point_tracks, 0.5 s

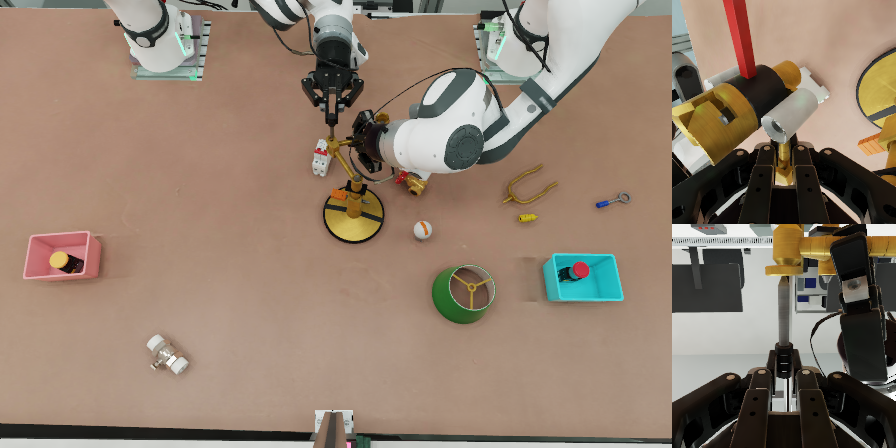R -9 -220 860, -2 94 -33, 100 2 -2, 16. L 38 -186 942, -44 -20 88, 19 93 31, 13. Camera 1027, 0 -34 -94
0: (333.1, 68.6, 0.900)
1: (323.0, 116.5, 0.861)
2: (340.5, 116.7, 0.860)
10: (381.7, 142.7, 0.836)
11: (354.3, 148.3, 0.947)
12: (351.7, 133.8, 0.937)

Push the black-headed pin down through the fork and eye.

0: (331.9, 69.5, 0.902)
1: (325.6, 117.3, 0.862)
2: (335.4, 117.4, 0.861)
10: (380.3, 142.9, 0.834)
11: (352.5, 145.8, 0.943)
12: (350.9, 136.7, 0.936)
